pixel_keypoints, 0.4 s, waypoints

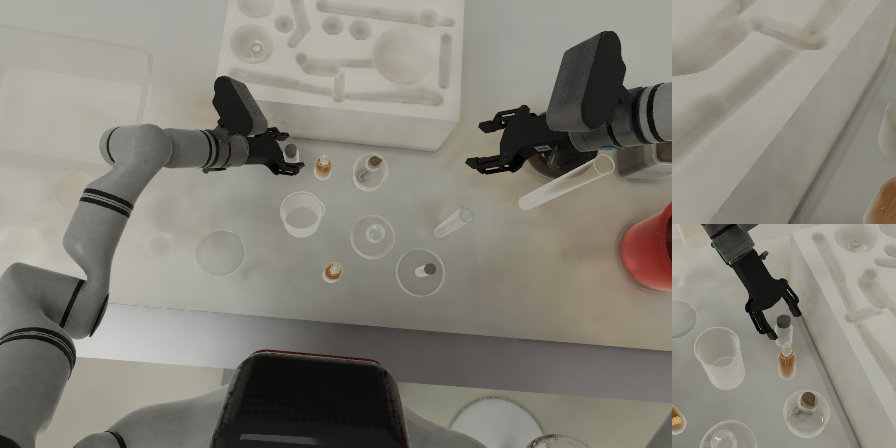R 213 -115 609, -51 -2 86, 38 -90 20, 53. L -91 -142 825, 53 -13 84, 46 88 -15, 61. Camera 854, 6 -20 -98

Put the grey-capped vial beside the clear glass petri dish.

R727360500639417499656347501 L412397530463427527444371527
